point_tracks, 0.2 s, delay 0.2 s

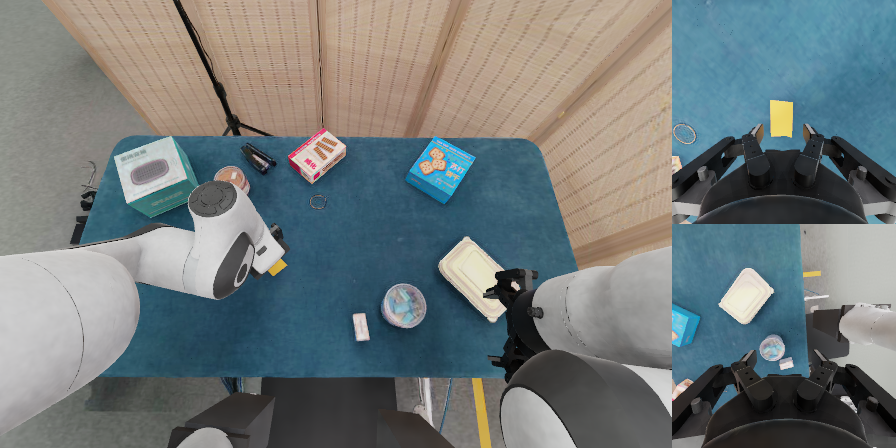R 244 159 430, -2 38 92, -13 92 -38, 85. L -184 82 714, -1 37 93, -69 67 -27, 62. Camera 767, 1 -37 -93
0: (549.2, 321.6, 0.320)
1: (490.1, 292.1, 0.451)
2: (496.3, 363.6, 0.410)
10: (251.7, 241.4, 0.603)
11: (252.2, 267.2, 0.703)
12: (276.4, 245.0, 0.725)

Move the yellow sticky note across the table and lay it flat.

10: (257.0, 242.1, 0.631)
11: (256.4, 266.9, 0.731)
12: (280.1, 245.9, 0.754)
